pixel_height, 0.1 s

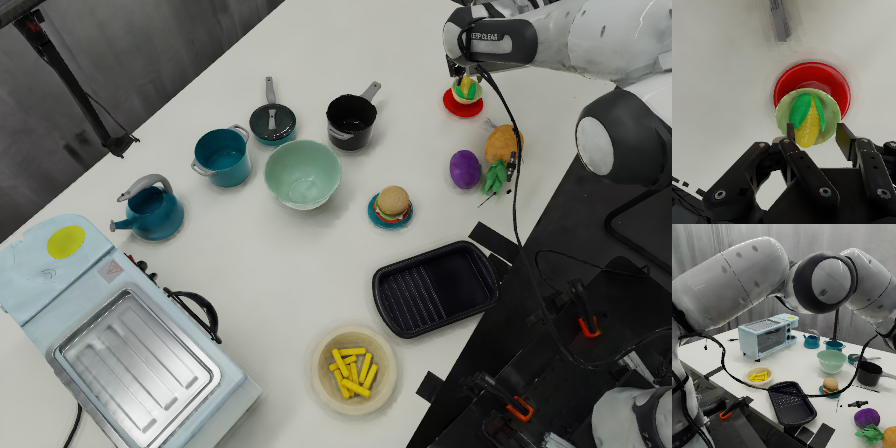R 324 811 808, 7 99 15, -99 9 -12, 47. Camera 890, 0 89 45, 100 0 0

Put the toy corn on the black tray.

R469079074500498499499
